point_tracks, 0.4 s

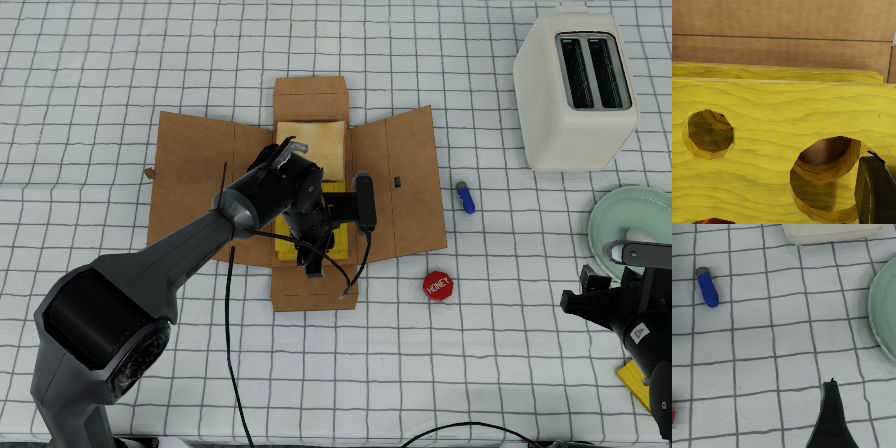R 329 64 695, 8 -37 92, 99 9 -5, 41. L -22 29 854, 14 38 91, 7 92 -39, 9. Camera 857, 0 -39 -92
0: (650.6, 331.4, 0.584)
1: (582.2, 274.8, 0.696)
2: (633.8, 279.6, 0.694)
10: (306.1, 211.1, 0.744)
11: (321.6, 252.9, 0.848)
12: (320.4, 234.6, 0.860)

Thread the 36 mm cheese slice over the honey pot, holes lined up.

0: (650.4, 331.5, 0.584)
1: (582.0, 274.8, 0.697)
2: (634.2, 279.7, 0.694)
10: (306.1, 215.4, 0.759)
11: (323.2, 252.5, 0.864)
12: (322.4, 240.1, 0.872)
